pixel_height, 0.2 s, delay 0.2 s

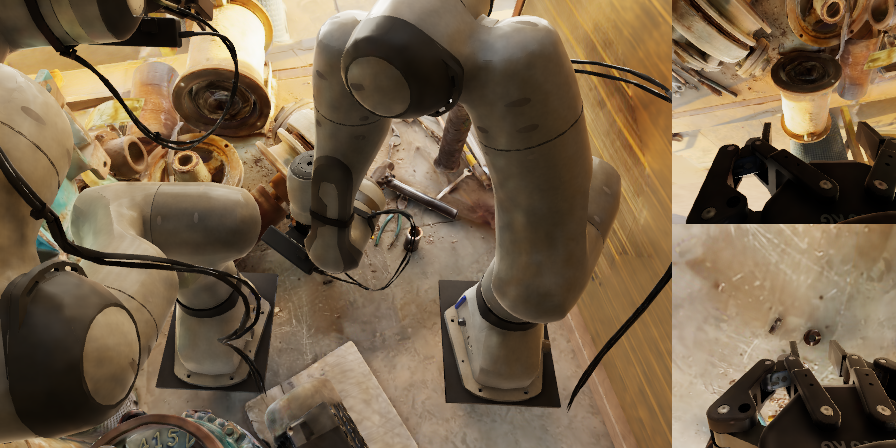R -70 981 483, -3 100 -2, -78 -1 63, 37. L -277 508 683, 2 88 48, -100 -1 7, 88. Camera 1049, -2 86 50, 100 3 0

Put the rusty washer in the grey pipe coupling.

R315257065496505501500
